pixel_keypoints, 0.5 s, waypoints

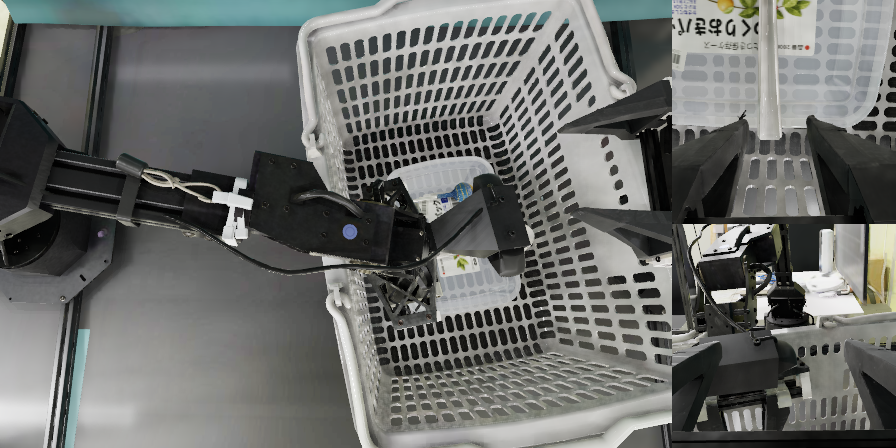R 207 -46 369, -99 -5 -9, 3 -97 26, 66. L 94 45 555, 32 17 93, 20 95 -24, 32. Camera 684, -4 -24 -97

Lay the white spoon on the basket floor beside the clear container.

R873431500 L562539558582581549573528546
